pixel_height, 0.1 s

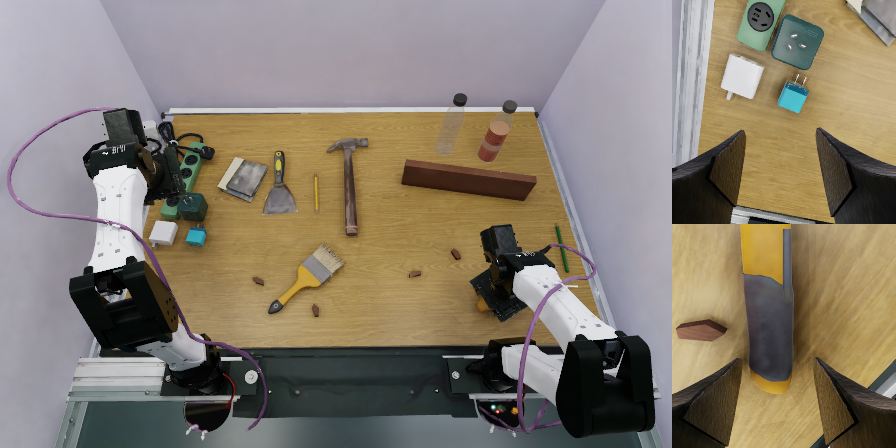R 354 924 325, 34 93 17, 48 -1 -88, 57. L -375 755 509, -16 85 50, 96 2 28, 57. Camera 942, 0 87 50, 100 0 0

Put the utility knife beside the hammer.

R490301013500500500460 L164190200505501499499
